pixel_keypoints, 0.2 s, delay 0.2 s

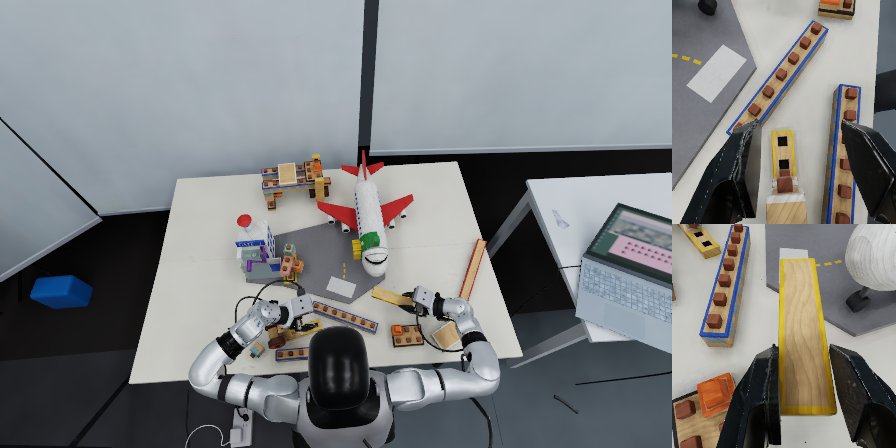R 208 237 1079, -78 0 62, 33 -85 41, 31. L -69 266 1009, 70 21 68, 25 82 -51, 51. Camera 1153, -2 -52 -85

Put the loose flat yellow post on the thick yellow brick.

R589610503550623489550605488 L443636500479658498474619502
